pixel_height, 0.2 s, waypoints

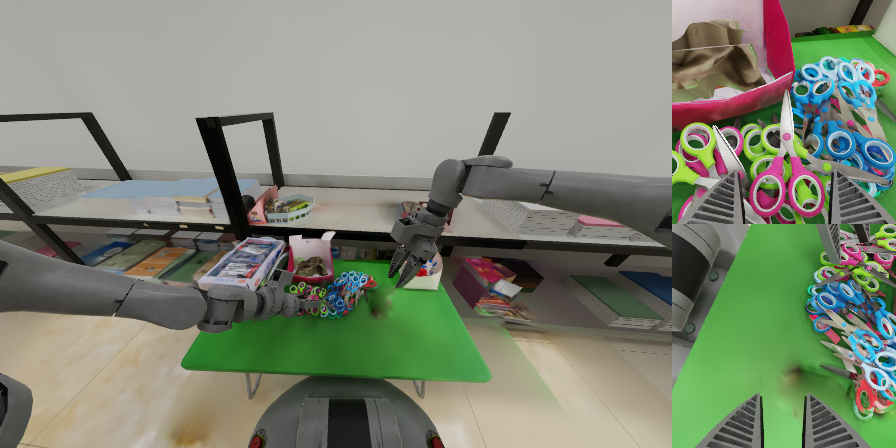R 187 464 406, -29 95 -10, -31 0 95, 33. L -97 608 435, 47 70 54, 85 -20 -48, 73. Base. Camera 658, 0 54 84, 100 0 0

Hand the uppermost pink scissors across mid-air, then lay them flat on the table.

R396279194499500500501 L309301046499500501485 B500500499
